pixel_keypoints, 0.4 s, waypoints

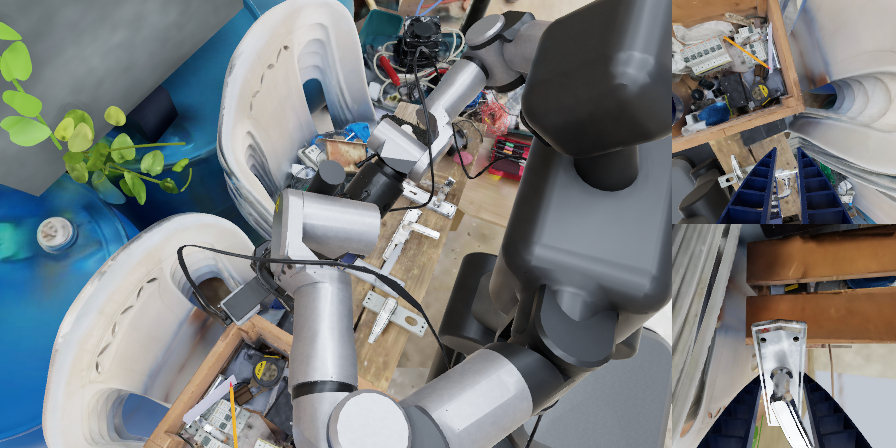R -49 96 1098, -59 79 15, 76 61 -22, 38. L -106 117 945, -34 43 84, -68 -73 10, 20. Camera 1295, 0 -38 -92

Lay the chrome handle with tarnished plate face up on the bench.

R513500505471571504479581512 L452572494425601495439624495
